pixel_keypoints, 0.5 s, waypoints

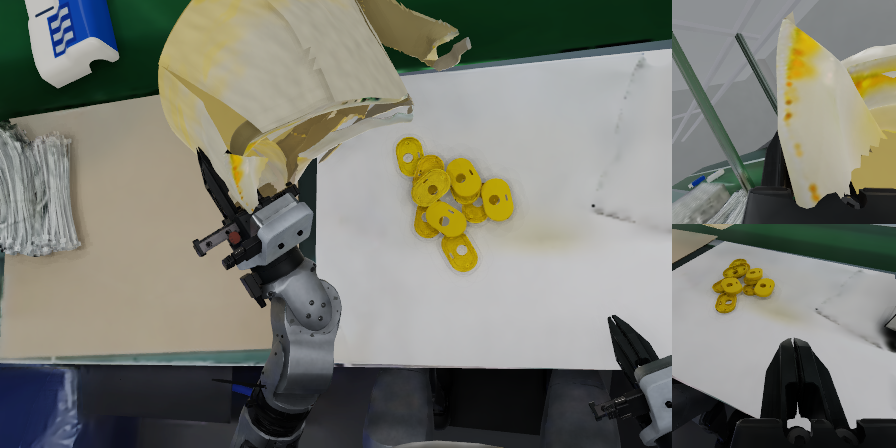R 281 104 568, -23 -76 60, 89 -41 -18, 0. L -112 -68 507, -49 -86 -16, 77 -51 38, 5. Camera 711, -26 -17 -95

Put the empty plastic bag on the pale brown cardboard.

R848832500 L428559509370389534351404543
